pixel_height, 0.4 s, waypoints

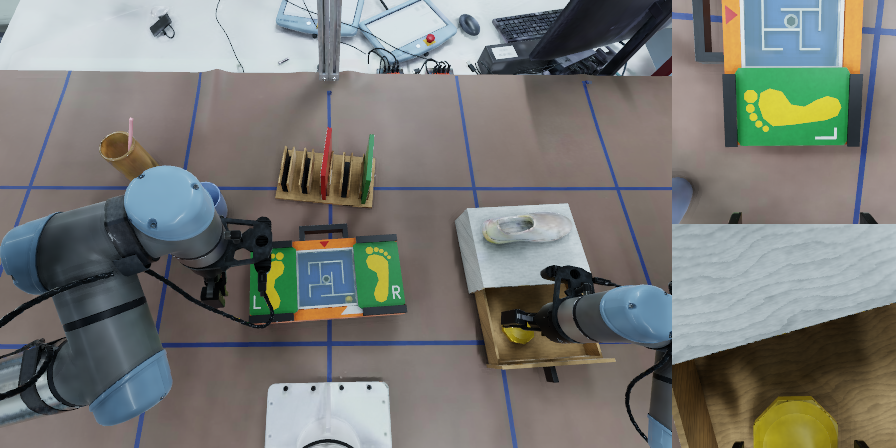R 431 768 46, 0 100 0, 98 0 -21, 82. L -199 624 139, -11 99 -1, 7 0 -100, 88. Camera 820, 2 94 35, 100 -2 0

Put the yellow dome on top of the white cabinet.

R519328034500499500461 L224270196500500500500
